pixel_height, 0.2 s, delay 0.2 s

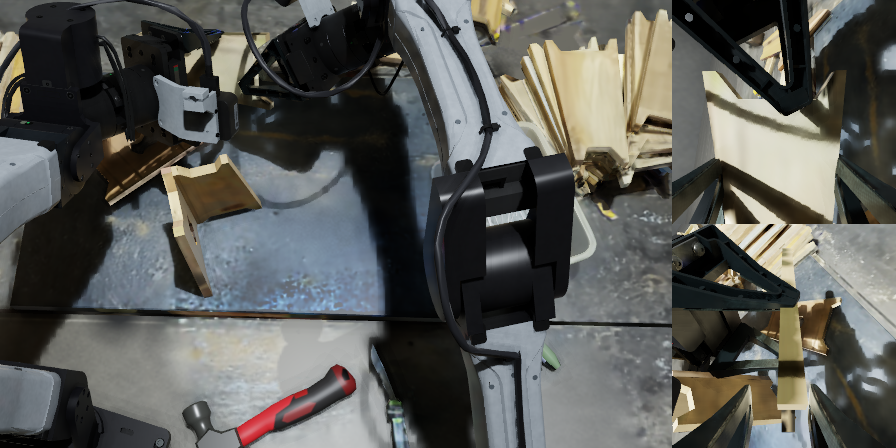R -80 663 445, -84 55 -2, 35 56 76, 40. L -131 671 459, 66 44 61, 1 81 -59, 73. Camera 832, 0 92 38, 100 0 0

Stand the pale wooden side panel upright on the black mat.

R249078158500502498501 L214069161500500500488
